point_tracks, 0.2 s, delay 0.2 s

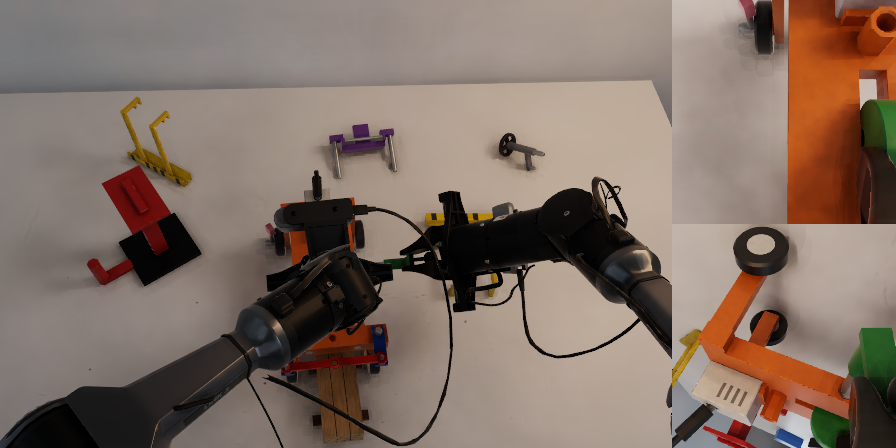R 99 46 781, -66 19 72, 10 98 -17, 14. L -12 61 771, -7 2 100, 99 -8 7, 12. Camera 813, 0 -54 -84
0: (492.7, 244.2, 0.694)
1: (411.6, 247.1, 0.784)
2: (414.7, 273.1, 0.778)
10: (332.3, 279.3, 0.651)
11: (339.1, 271.5, 0.772)
12: (314.1, 273.8, 0.770)

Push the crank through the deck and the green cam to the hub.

0: (491.0, 244.3, 0.694)
1: (410.7, 252.5, 0.783)
2: (412.6, 267.9, 0.779)
10: (332.3, 279.3, 0.651)
11: (334.5, 272.0, 0.771)
12: (318.7, 273.4, 0.770)
